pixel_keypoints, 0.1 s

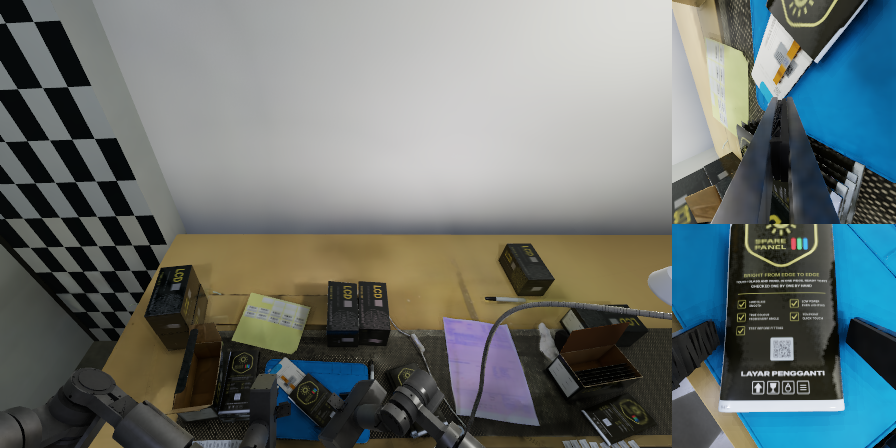R -11 499 846, -41 43 80, 62 -51 59, 96. L -163 446 843, -1 7 100, 0 100 -7, 0. Base. Camera 953, 1 -75 -66

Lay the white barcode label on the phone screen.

R516784500482810500509754500 L434767535442741530443729530 B500500500
